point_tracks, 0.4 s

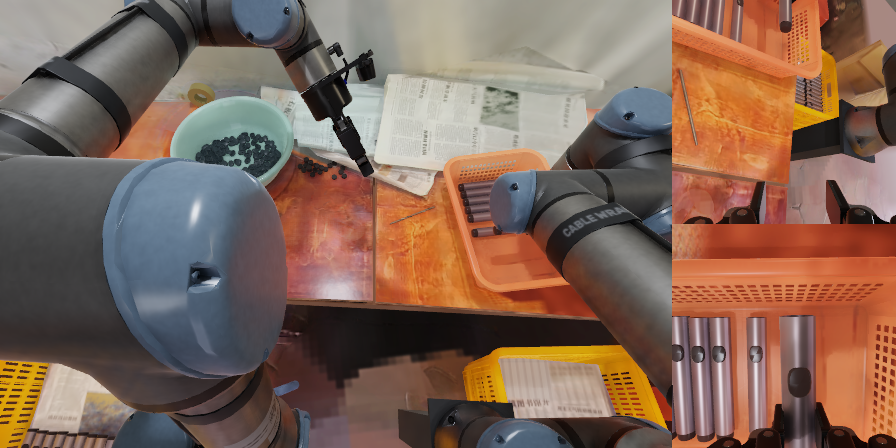R 398 2 692, 7 45 89, 10 88 -46, 23. L 55 -107 634, 50 79 35, 2 39 -92, 44. Camera 750, -2 -46 -89
0: (560.9, 193.9, 0.585)
1: (526.9, 215.9, 0.702)
2: (534.4, 234.4, 0.682)
10: (333.4, 108.4, 0.593)
11: (367.3, 171.0, 0.605)
12: (363.8, 163.1, 0.664)

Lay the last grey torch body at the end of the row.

0: (540.1, 213.6, 0.649)
1: (513.4, 235.3, 0.760)
2: (516.4, 243.6, 0.751)
10: (333.4, 108.4, 0.592)
11: (367.3, 171.0, 0.605)
12: (363.8, 163.1, 0.663)
